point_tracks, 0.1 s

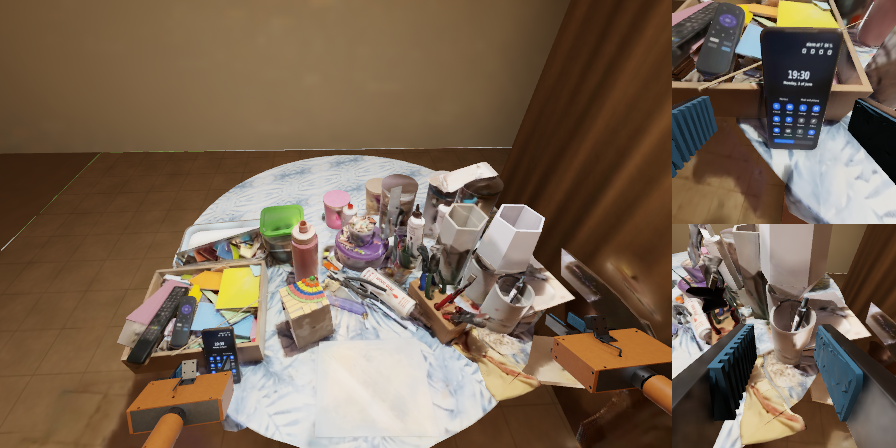R 464 198 653, -8 -25 96, 99 -8 6, 37. L -293 318 710, -10 -9 99, 99 -9 10, 88. Base. Camera 852, -1 -73 -68
0: (618.0, 360.0, 0.538)
1: (549.9, 322.5, 0.652)
2: (576.5, 319.7, 0.655)
10: (184.0, 401.8, 0.591)
11: (228.8, 364.1, 0.715)
12: (178.6, 370.6, 0.705)
base: (0.000, 0.000, 0.000)

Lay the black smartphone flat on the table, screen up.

0: (618.0, 360.1, 0.538)
1: (549.8, 322.5, 0.651)
2: (576.6, 319.7, 0.655)
10: (193.2, 405.6, 0.614)
11: (234.5, 364.4, 0.737)
12: (186.0, 371.0, 0.727)
